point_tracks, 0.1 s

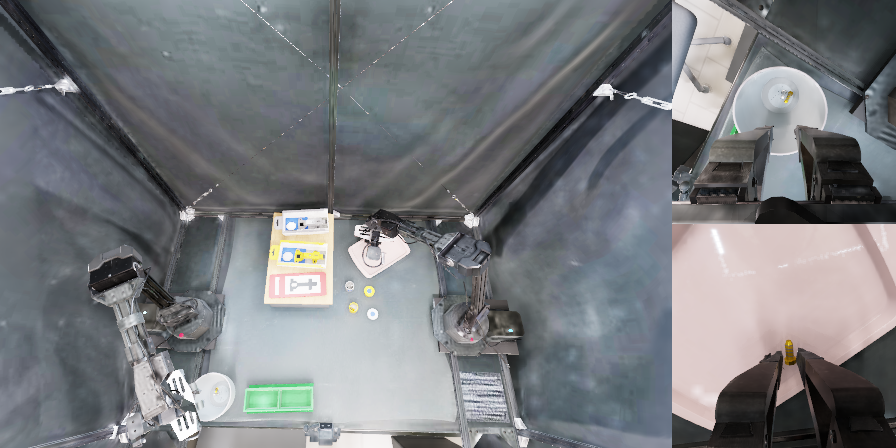R 142 73 1216, -3 45 89, -99 -15 5, 9. L -375 475 827, -3 42 90, -49 -80 36, 19. Camera 1135, 3 -44 -90
0: (375.7, 229.1, 1.110)
1: (374.9, 242.8, 1.216)
2: (367.8, 241.7, 1.217)
10: (179.6, 402.8, 0.719)
11: (196.4, 390.8, 0.834)
12: (201.1, 405.2, 0.820)

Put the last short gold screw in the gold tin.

0: (375.9, 229.9, 1.110)
1: (374.2, 243.5, 1.216)
2: (369.2, 242.8, 1.217)
10: (179.6, 402.7, 0.719)
11: (196.3, 390.6, 0.835)
12: (201.2, 405.4, 0.820)
